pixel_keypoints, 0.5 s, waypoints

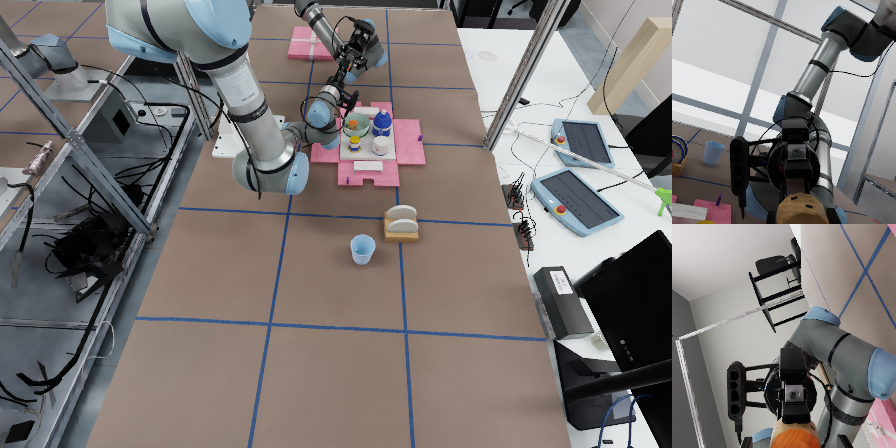R 34 -609 1341, 31 -78 54, -33 44 83, 66. L 39 -624 1351, -31 78 -54, -89 -44 -12, 40. Camera 1004, 0 -56 -83

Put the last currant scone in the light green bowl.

R499294500512256504506279497 L518241500504260500515269499
